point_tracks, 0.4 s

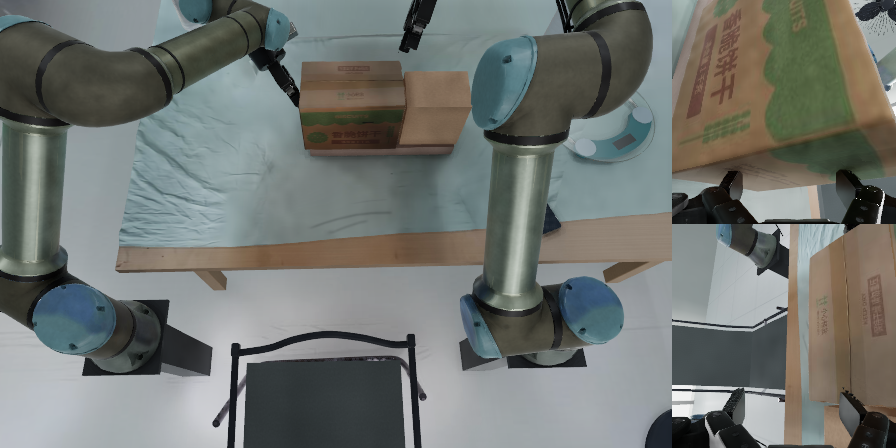R 144 -352 899, -31 91 26, -3 -28 96, 78. L -83 -281 1058, 56 82 13, -3 18 -98, 78. Camera 993, -1 -39 -92
0: (429.1, -14.5, 0.868)
1: (412.1, 46.1, 0.853)
2: (403.3, 50.7, 0.946)
10: (271.7, 60.8, 1.042)
11: (298.5, 103.3, 1.010)
12: (303.1, 106.5, 1.106)

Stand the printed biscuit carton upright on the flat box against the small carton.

0: (429.1, -14.4, 0.868)
1: (412.1, 46.2, 0.852)
2: (403.3, 50.7, 0.947)
10: (274.3, 61.0, 1.043)
11: (301.1, 103.5, 1.011)
12: (305.5, 106.7, 1.107)
